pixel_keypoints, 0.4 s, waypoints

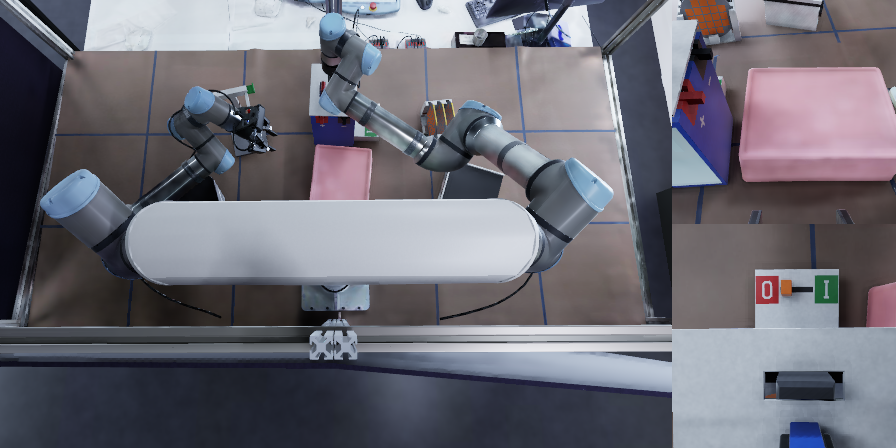R -9 -490 1447, 0 21 98, -4 98 -21, 23. L -216 -282 1399, 58 23 78, -9 97 -21, 52. Camera 1607, -1 -21 -98

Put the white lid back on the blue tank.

R497266507498292504498300508 L411356500436392500439363500
